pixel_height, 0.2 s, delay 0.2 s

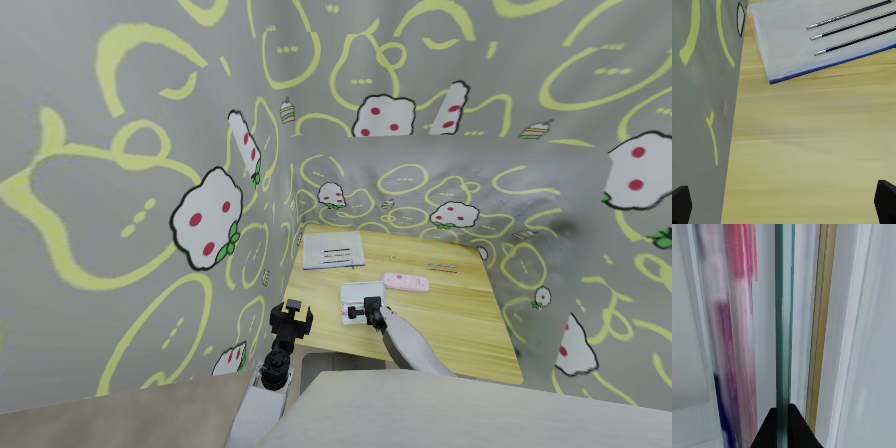R 159 888 182, -2 94 34, -7 -34 94, 5. L -135 717 146, 4 59 81, 98 15 -16, 89. Base. Camera 910, 1 82 58, 100 -1 0

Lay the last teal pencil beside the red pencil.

R370306026501500500495 L296307193500500500499 B500500500
